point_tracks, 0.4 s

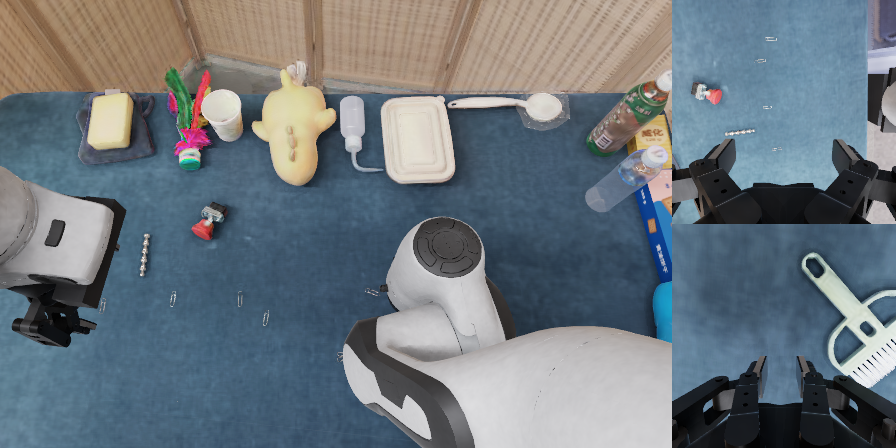R 110 137 787, -1 35 94, 14 93 -35, 28. L -271 69 539, 1 36 93, -12 93 -36, 85. Camera 834, 0 -36 -93
0: (414.0, 291.1, 0.674)
1: (399.6, 292.8, 0.795)
2: (405.1, 321.2, 0.779)
10: (34.3, 251.9, 0.427)
11: (83.5, 331.1, 0.520)
12: (111.0, 241.3, 0.558)

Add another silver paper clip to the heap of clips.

0: (383.7, 270.4, 0.696)
1: (381.5, 276.6, 0.816)
2: (372.7, 302.4, 0.800)
